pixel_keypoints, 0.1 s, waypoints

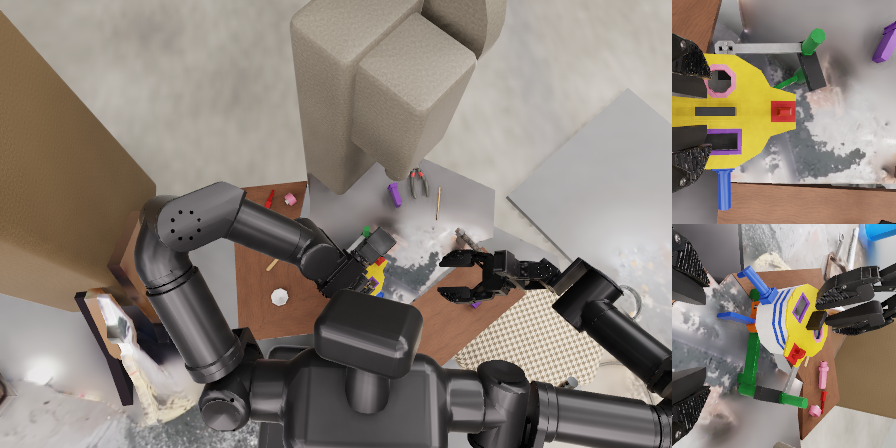R 262 132 1142, -82 8 57, 14 -94 32, 54. L 54 135 1129, 18 15 97, 69 69 -23, 24. Camera 1302, 1 -32 -95

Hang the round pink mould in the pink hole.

R652578500603603499605555501 L508574470524589472510564474
